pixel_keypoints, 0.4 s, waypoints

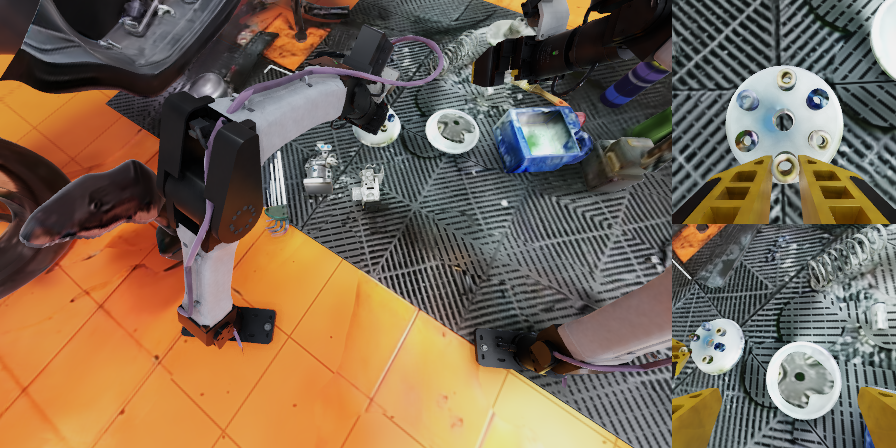R 318 -297 464, -27 -32 91, 96 -20 21, 93. L 88 -259 584, 36 -19 91, 82 54 -21, 17. Camera 560, -4 -30 -95

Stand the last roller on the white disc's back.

R731244501636277499684272502 L521331525539353523529346520
